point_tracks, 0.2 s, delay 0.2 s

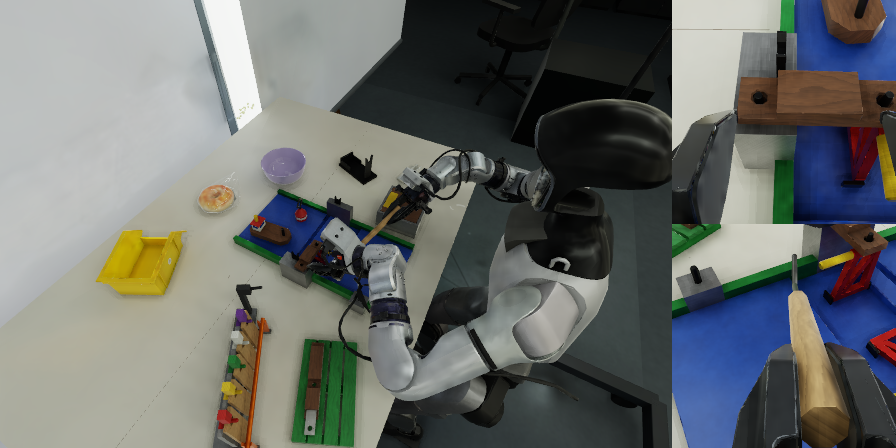R 120 -12 765, -77 64 -3, -56 -64 53, 12. L -37 69 731, -76 -1 65, 49 -67 56, 57. Camera 701, 0 -64 -77
0: (429.2, 185.0, 0.770)
1: (393.5, 223.3, 0.757)
2: (384.5, 214.4, 0.774)
10: (364.0, 260.3, 0.653)
11: (327.7, 243.6, 0.753)
12: (309.3, 269.4, 0.709)

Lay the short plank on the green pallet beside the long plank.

0: (429.2, 185.0, 0.770)
1: (391.8, 221.6, 0.760)
2: (386.1, 216.0, 0.771)
10: (362.4, 255.3, 0.654)
11: (326.1, 237.4, 0.752)
12: (307.2, 263.4, 0.709)
